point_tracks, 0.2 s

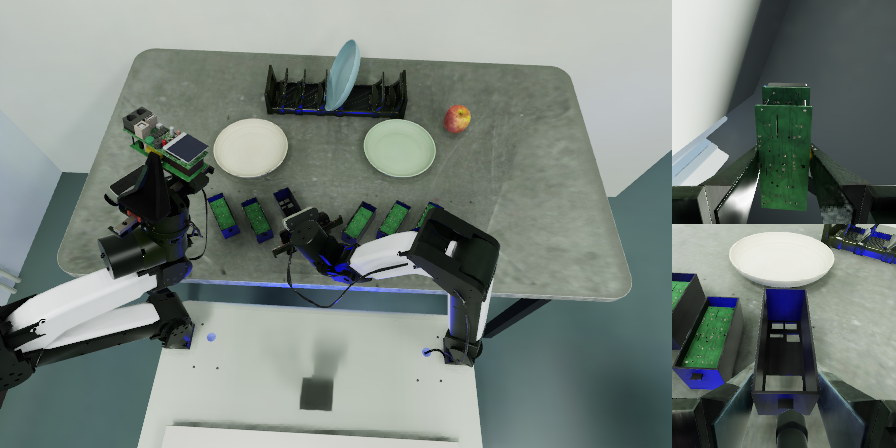R -92 -8 965, -42 -45 79, 88 -43 22, 40. L -203 -85 498, 29 -63 -72, -43 58 -69, 36. Camera 920, 2 -46 -89
0: (316.1, 245.8, 0.870)
1: (284.8, 226.1, 0.958)
2: (308.0, 215.2, 0.972)
10: (167.4, 218.0, 0.584)
11: (150.2, 165.0, 0.479)
12: (183.3, 143.6, 0.517)

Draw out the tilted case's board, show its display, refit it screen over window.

0: (315.6, 249.5, 0.885)
1: (293.2, 226.5, 0.979)
2: (300.8, 223.0, 0.983)
10: (166.4, 218.3, 0.583)
11: (160.6, 158.6, 0.490)
12: (172.5, 150.8, 0.503)
